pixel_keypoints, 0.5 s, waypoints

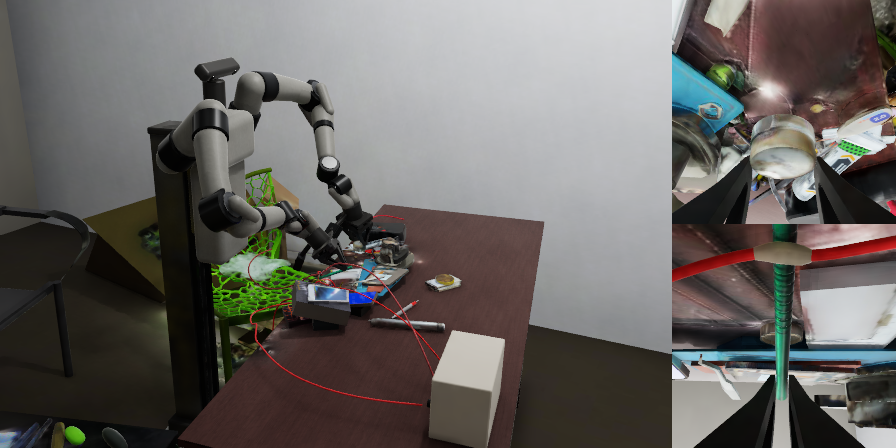R 21 119 1898, 67 72 19, 10 -34 93, 8. L 74 50 2057, 23 82 53, -67 -26 69, 39. Camera 823, 0 -94 -34

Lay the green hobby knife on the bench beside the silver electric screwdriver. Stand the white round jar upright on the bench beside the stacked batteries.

R476516499507561499508557495 L516475500521522494526525507
